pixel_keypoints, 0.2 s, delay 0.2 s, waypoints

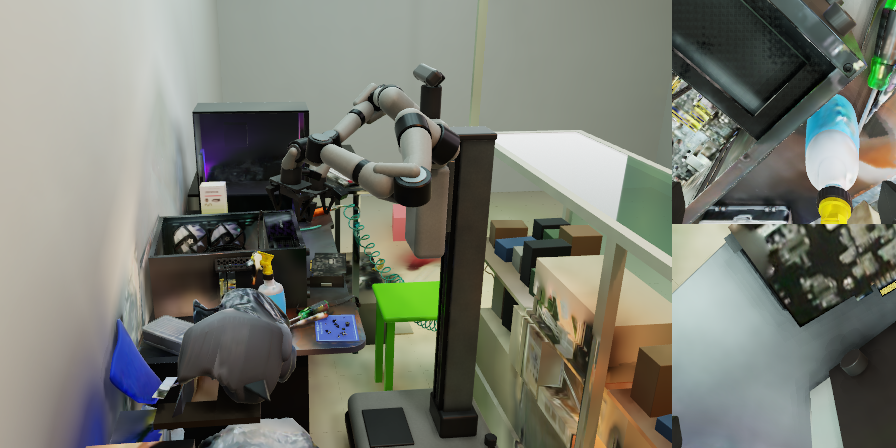R -59 -31 2095, 0 94 34, -59 28 -76, 90. L -131 -35 1759, -10 90 43, 78 34 -53, 78. Camera 863, 0 -94 -34

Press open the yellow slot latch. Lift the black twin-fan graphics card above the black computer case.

R482434500491481498473492502 L422407513430473522401460502
